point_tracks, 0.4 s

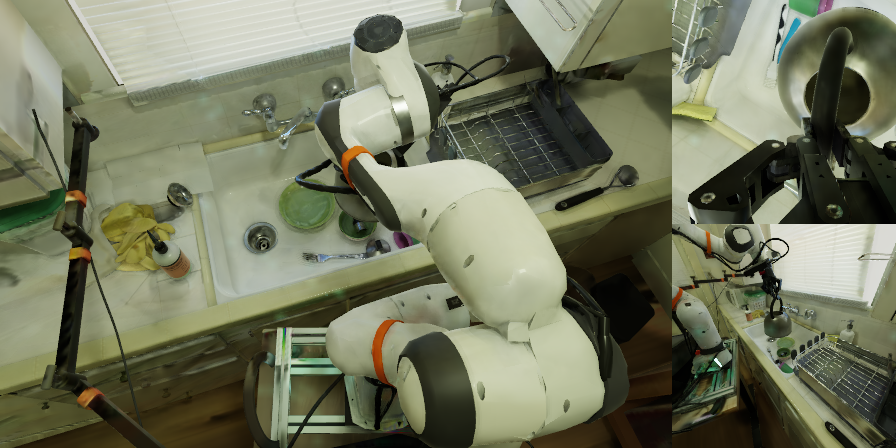R 102 -192 924, 13 20 97, -69 72 -6, 19. Camera 1075, 0 -45 -89
0: (382.0, 108.7, 0.808)
1: (389.8, 128.0, 0.925)
2: (377.5, 140.9, 0.923)

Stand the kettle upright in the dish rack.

0: (415.3, 90.9, 0.790)
1: (418.3, 116.4, 0.906)
2: (411.7, 123.3, 0.905)
